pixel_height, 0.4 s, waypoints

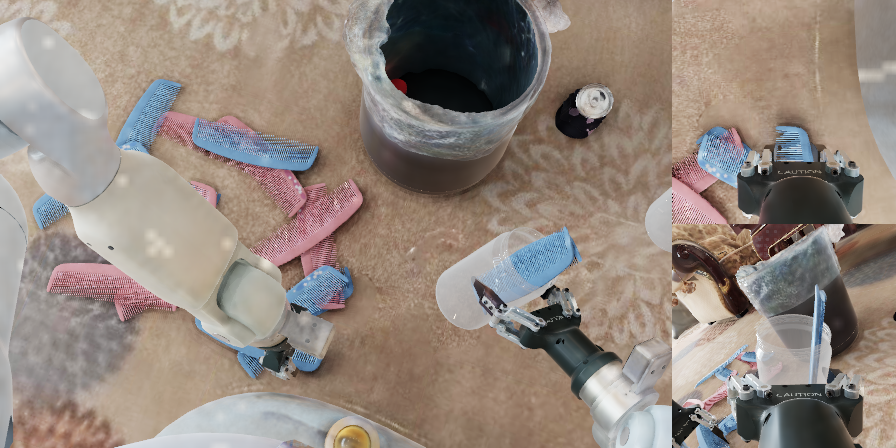R 211 1062 255, -53 37 77, 81 50 31, 86. L -47 1203 169, 20 98 -8, -39 0 -92, 49. Camera 1215, 0 96 29, 100 0 0

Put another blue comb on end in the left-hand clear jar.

R498273153500500500459 L353324149491483474457
